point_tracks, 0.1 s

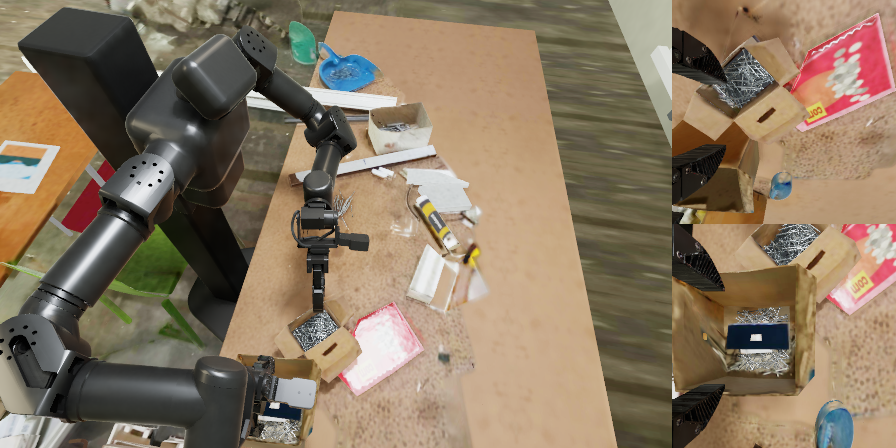R -162 396 813, 0 53 85, -12 84 -53, 100. L -45 211 961, 0 93 37, 0 37 -93, 70. Camera 1126, 0 -53 -85
0: (254.4, 390.7, 0.712)
1: (270.4, 369.9, 0.845)
2: (258.7, 428.1, 0.782)
10: (318.5, 262.7, 0.917)
11: (318.5, 312.3, 0.920)
12: (320.0, 293.1, 1.003)

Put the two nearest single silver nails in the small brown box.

done
